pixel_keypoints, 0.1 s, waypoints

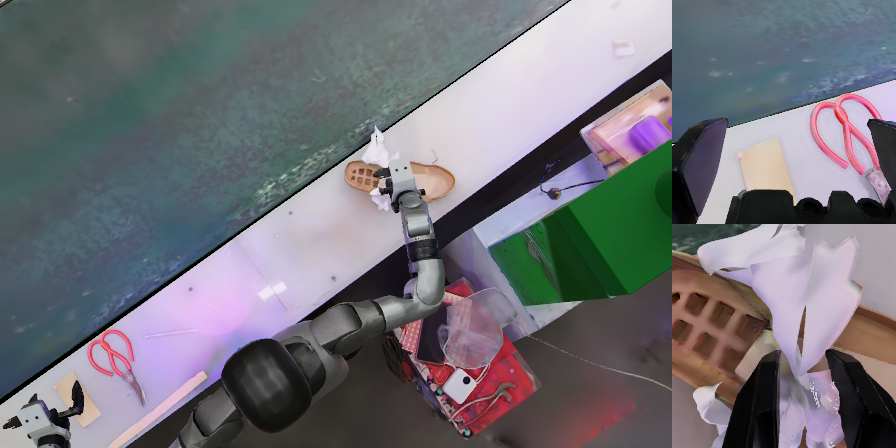R 137 -105 1465, -16 -47 87, 97 -25 4, 26. L -571 342 1287, -23 -67 71, 96 -29 3, 81. Camera 1468, 0 -15 -99

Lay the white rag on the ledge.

R573468489554433488563430488 L218830501246739501198761500
